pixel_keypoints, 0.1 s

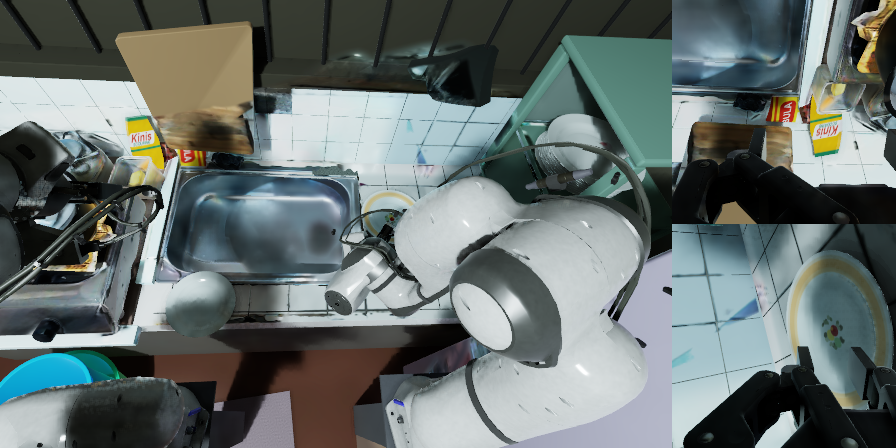R 151 24 986, 43 -41 80, -33 76 57, 35. L -432 -51 601, -12 -4 99, -99 1 -12, 88. Camera 1054, 9 -48 -87

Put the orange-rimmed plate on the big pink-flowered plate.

R535553511551514515544531509 L207451500222457499292457501
